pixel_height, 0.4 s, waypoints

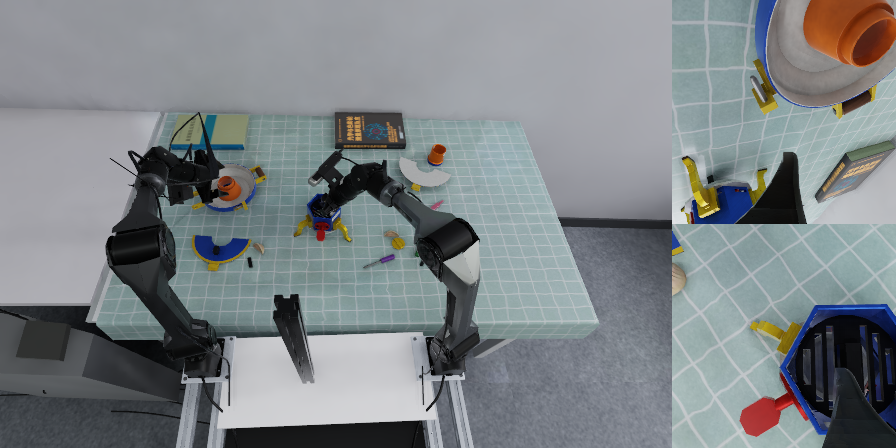R -10 823 580, -42 86 30, 58 0 81, 27. L -312 798 627, 38 82 44, -20 -39 90, 73. Camera 968, 1 85 52, 100 -2 0

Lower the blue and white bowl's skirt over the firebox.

R328201145500500500501 L212177142481456458499
